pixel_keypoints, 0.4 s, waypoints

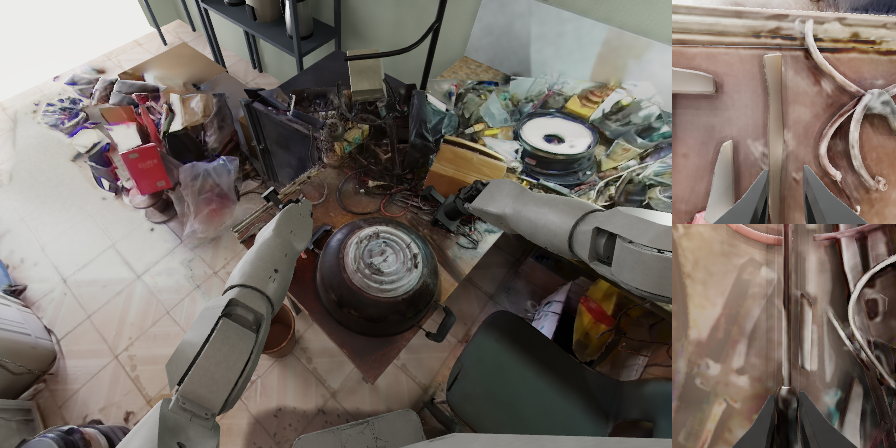R 315 -6 1054, -29 31 90, 58 -70 43, 14. L -148 -8 1032, -23 8 97, 71 -66 22, 21. Base. Head -12 58. Camera 915, -2 -53 -85

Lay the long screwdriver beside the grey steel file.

R639424382600455375603452375 L441482402456473408450484422 B500500500
